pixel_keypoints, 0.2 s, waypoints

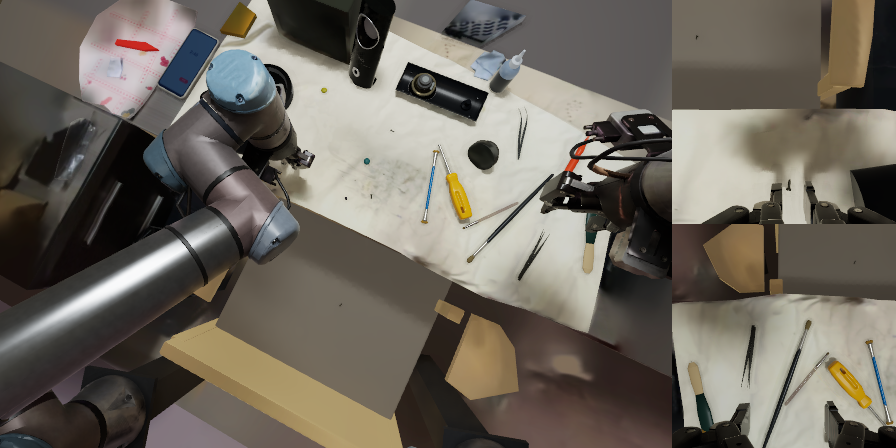R 348 -15 487, 8 12 99, -90 -42 12, 64. L -99 -136 704, 7 13 99, -90 -42 12, 20. Camera 1000, -7 -12 -99

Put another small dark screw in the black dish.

R799462500760503500705468500 L444381524450406519464415520
